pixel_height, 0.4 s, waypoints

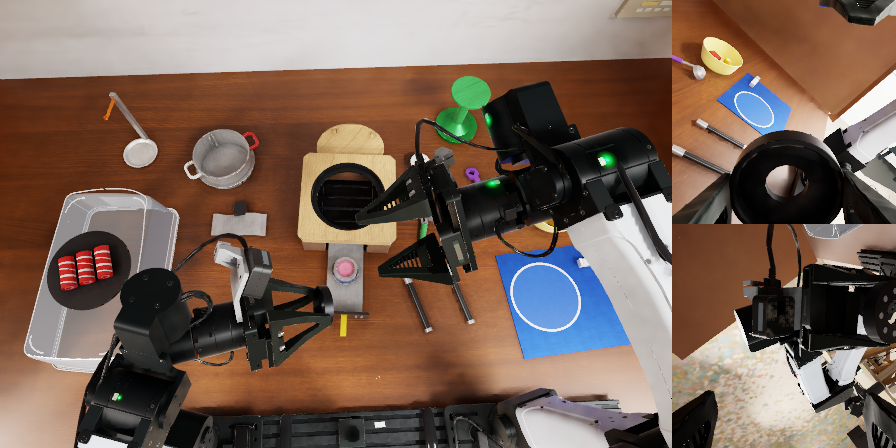R 45 432 146, -93 29 -22, 36 80 -49, 74. L -29 533 96, 95 18 25, 31 -62 -72, 51. Camera 796, 0 93 36, 100 0 0

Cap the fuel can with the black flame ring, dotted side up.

R379244364500500500501 L314287300483479469458
